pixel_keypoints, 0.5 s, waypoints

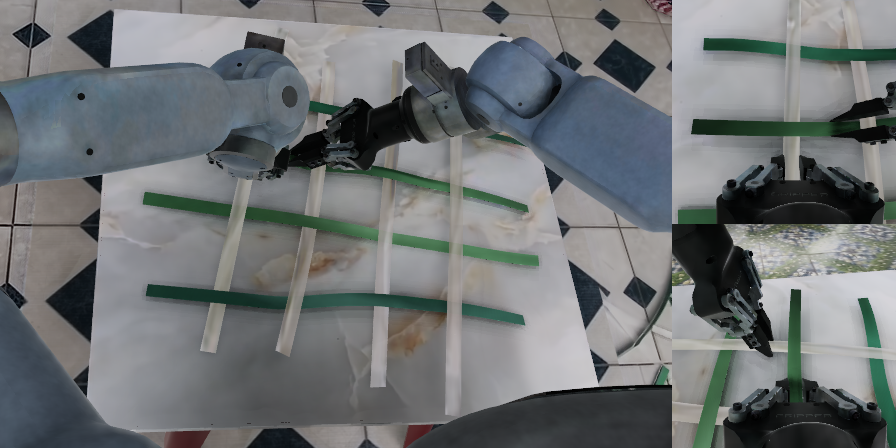R -55 -85 1031, -84 24 48, 5 -86 51, 15. L -112 -64 1012, -13 16 98, 98 20 9, 17. Camera 862, 19 -49 -85

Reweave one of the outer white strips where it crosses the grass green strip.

R537360499455431494458374506 L414390501435433502388418499
